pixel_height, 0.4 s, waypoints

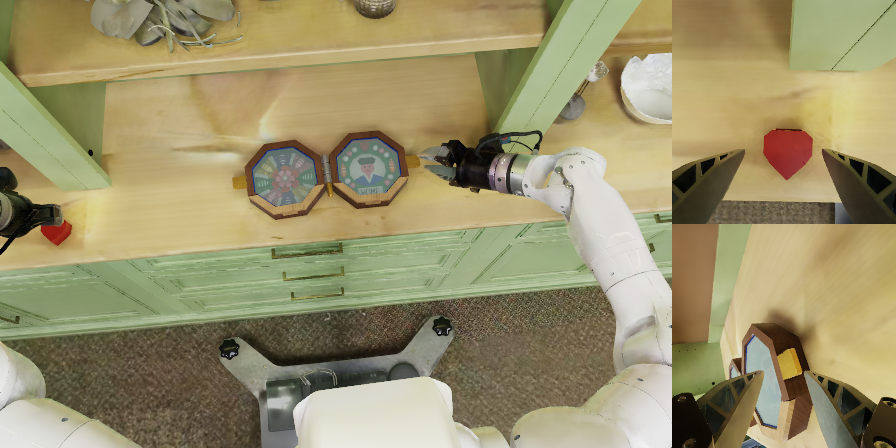R 183 980 488, -73 55 40, 48 84 -26, 38. L -576 976 360, -2 97 25, 100 0 10, 66. Camera 1233, 0 94 34, 100 0 0

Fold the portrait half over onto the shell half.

R418164244500500500499 L041223258500500500501
